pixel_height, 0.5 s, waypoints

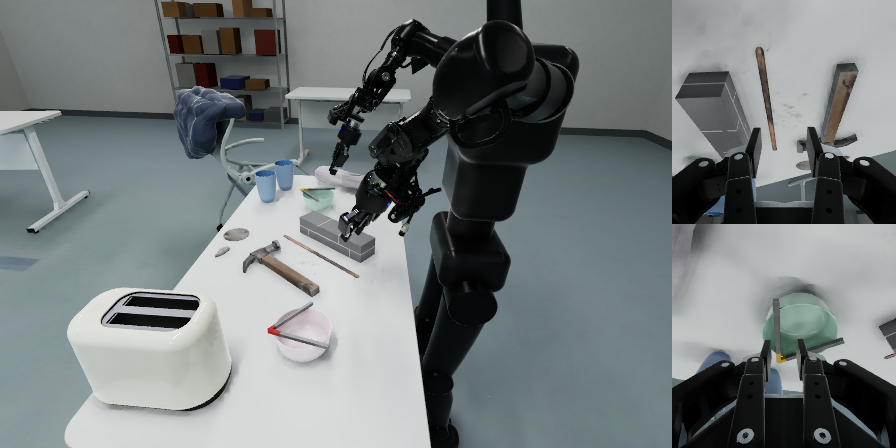R -11 445 1216, -41 91 -4, 11 1 -99, 27. L 37 422 728, -33 88 34, -72 0 -70, 41. Camera 572, 0 48 88, 100 0 0

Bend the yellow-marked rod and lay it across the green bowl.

R349159174499500500517 L352233149500500500501
